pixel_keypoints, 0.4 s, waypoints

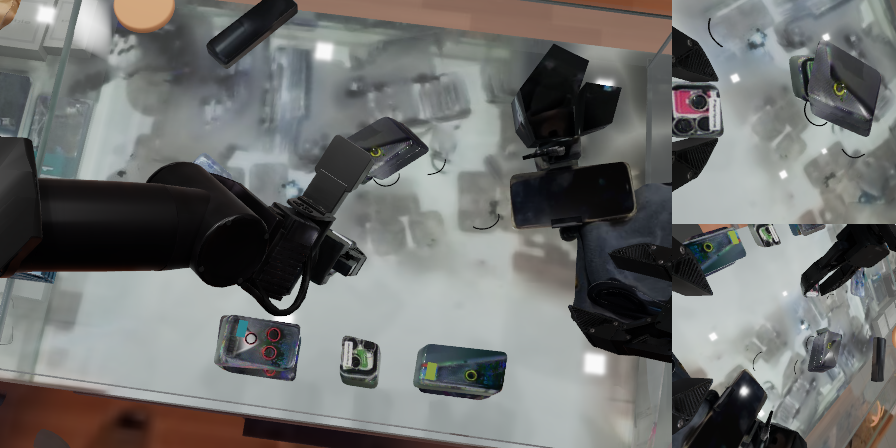R 285 69 932, -52 -16 84, 64 -73 25, 74. L -4 26 1090, 21 1 98, 82 54 -19, 52. Camera 1061, 0 -32 -95

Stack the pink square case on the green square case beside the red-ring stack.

R849634500732644499781544501 L473526480518544483475502481
